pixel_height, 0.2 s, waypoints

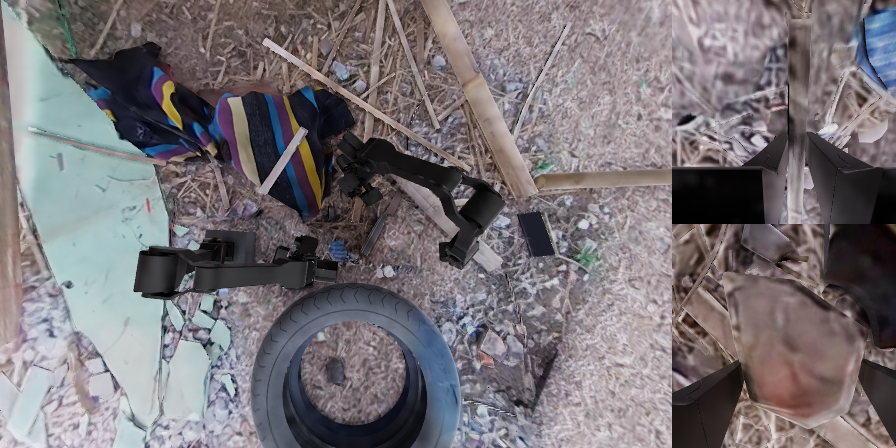R 63 766 171, -20 97 -14, -56 0 83, 72. L -98 767 -86, 0 100 0, 96 0 -29, 10. Camera 834, 0 100 5, 100 0 0

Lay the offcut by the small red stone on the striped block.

R354186079500500500459 L307261068500500500490
